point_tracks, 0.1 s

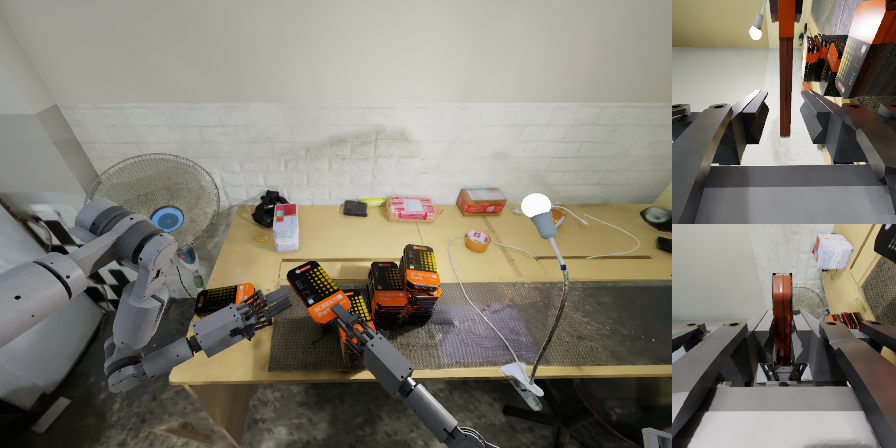R 6 214 694, -63 -50 59, 0 76 65, 15. L -128 185 723, 83 -36 42, 0 76 65, 33. Base. Camera 920, 0 -76 -65
0: (374.2, 352.1, 0.624)
1: (338.5, 309.6, 0.683)
2: (338.3, 317.7, 0.706)
10: (237.2, 322.5, 0.673)
11: (285.5, 304.6, 0.741)
12: (283.1, 292.0, 0.706)
base: (0.000, 0.000, 0.000)

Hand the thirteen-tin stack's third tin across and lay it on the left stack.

0: (374.1, 352.1, 0.624)
1: (338.4, 311.4, 0.687)
2: (338.3, 316.1, 0.700)
10: (240.9, 324.6, 0.671)
11: (289.1, 306.6, 0.738)
12: (286.7, 293.7, 0.704)
